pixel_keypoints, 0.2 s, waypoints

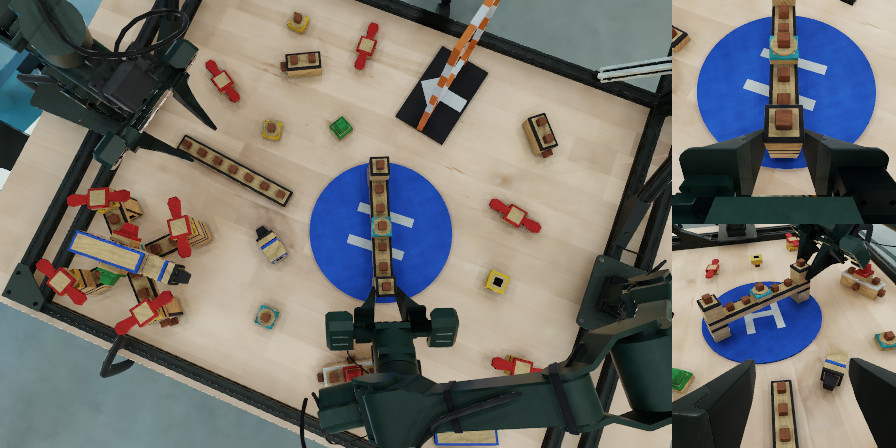R -187 -113 592, 75 54 37, -54 83 -12, 49. L 78 108 689, -2 -60 80, 100 -3 -1, 31. Camera 766, -1 -15 -99

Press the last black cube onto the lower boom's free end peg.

R304282525400324534375392535 L558698498571601498527603498
